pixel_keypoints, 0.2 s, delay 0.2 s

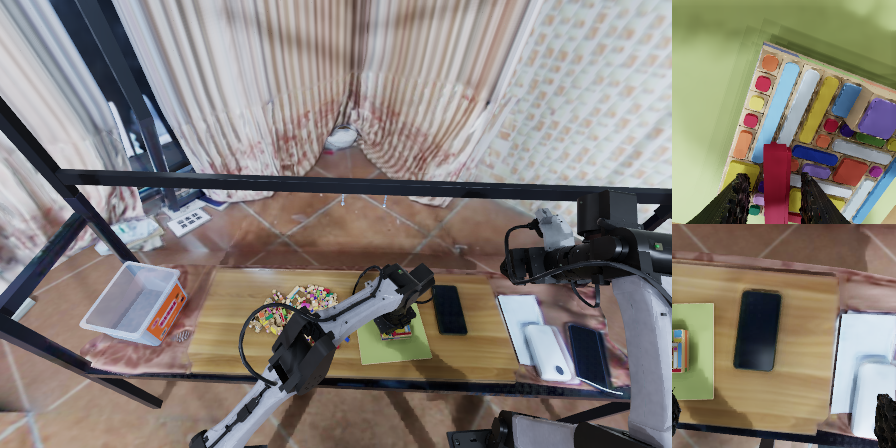R 395 92 618, -4 22 98, 100 -3 4, 94. L 150 282 821, 6 63 77, 91 -35 22, 27. Camera 843, 1 -67 -74

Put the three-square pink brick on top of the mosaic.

R736558500 L556613444564632454545645457
